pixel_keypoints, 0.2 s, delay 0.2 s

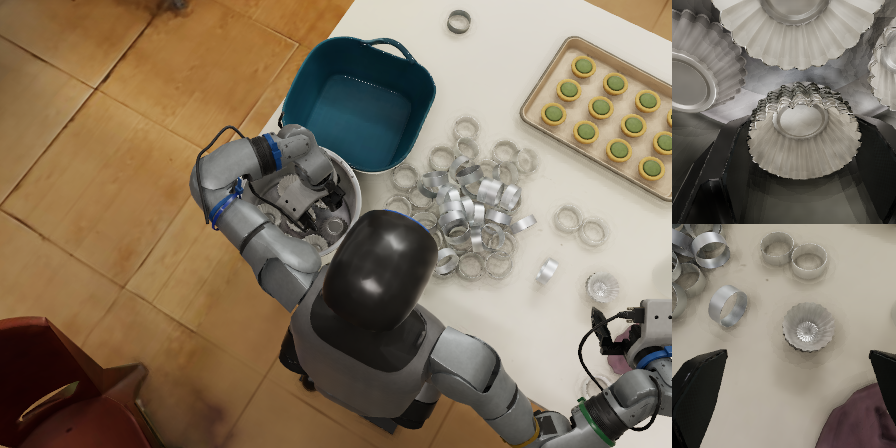R 458 142 1077, -5 -54 84, 100 1 7, 82. L -20 -52 1242, 9 26 96, -66 -71 25, 52. Camera 1183, 0 -33 -94

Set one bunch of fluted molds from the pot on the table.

L482419482484444480495463488
